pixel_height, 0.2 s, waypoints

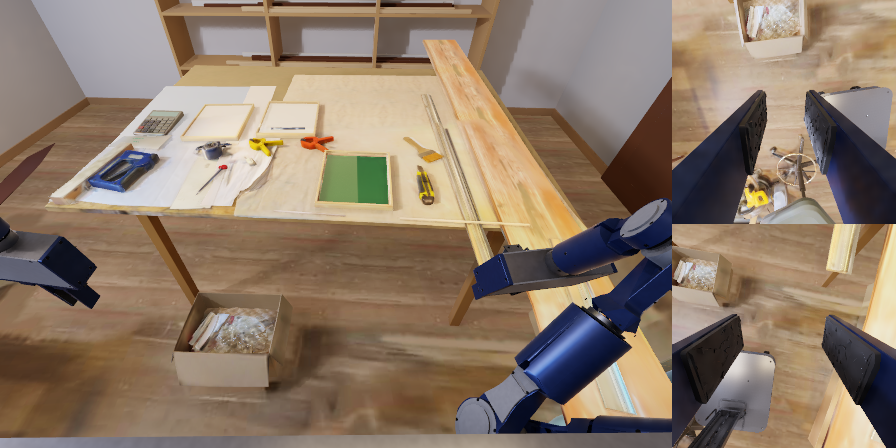R 288 502 333, -4 93 37, 99 0 13, 60. L -470 502 320, 1 99 10, 99 0 -15, 28. Base. Head 0 46. Camera 640, -1 70 71, 100 1 0

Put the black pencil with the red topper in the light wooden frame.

R496289138500500500498 L082298138500500500499 B510500498
